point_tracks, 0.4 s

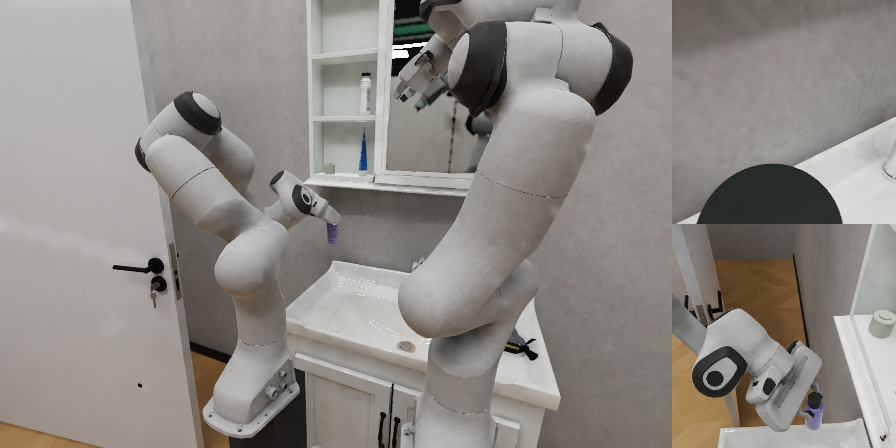R 188 -370 898, -63 60 49, 45 -24 86, 66. L -18 -10 1181, 62 50 61, 58 24 -78, 40. Camera 567, 0 -96 -26
0: (433.5, 60.7, 0.839)
1: (396.8, 94.5, 0.861)
2: (404.8, 98.0, 0.935)
10: (310.1, 204.6, 1.108)
11: (335.8, 223.3, 1.158)
12: (326.9, 219.7, 1.205)

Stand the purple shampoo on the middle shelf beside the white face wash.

0: (433.5, 60.6, 0.839)
1: (396.9, 94.4, 0.861)
2: (404.8, 98.0, 0.935)
10: (309.7, 172.2, 1.069)
11: (334.4, 194.2, 1.124)
12: (325.0, 192.3, 1.165)
